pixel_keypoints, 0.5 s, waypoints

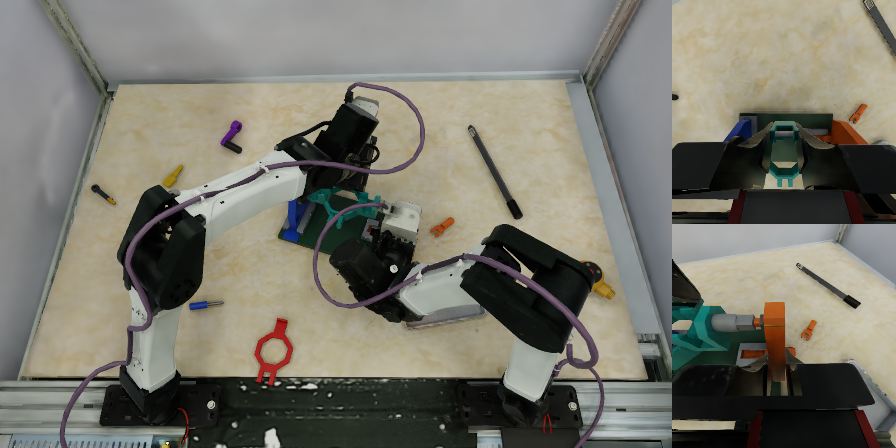R 126 17 1004, 36 -67 65, 93 28 -22, 16. L 31 -96 1006, 27 -22 94, 94 28 -20, 32. Camera 953, -4 -49 -87

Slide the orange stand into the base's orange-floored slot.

R536578505551507503561512507 L499439500521427503511422497
